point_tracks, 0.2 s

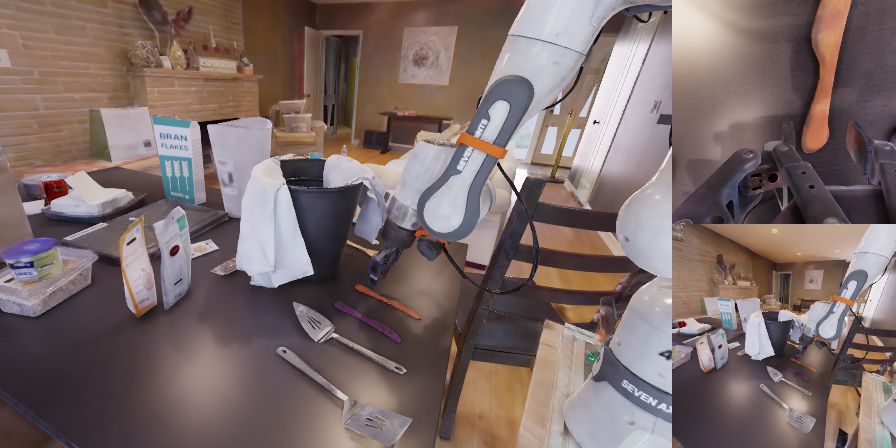R 101 129 781, -27 82 51, -57 29 -77, 43. Camera 480, 5 -91 -41
0: (396.2, 237.8, 0.720)
1: (384.0, 272.3, 0.805)
2: (371.8, 283.3, 0.756)

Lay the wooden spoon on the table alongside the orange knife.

0: (414.5, 220.3, 0.751)
1: (397.8, 251.5, 0.843)
2: (385.9, 260.9, 0.796)
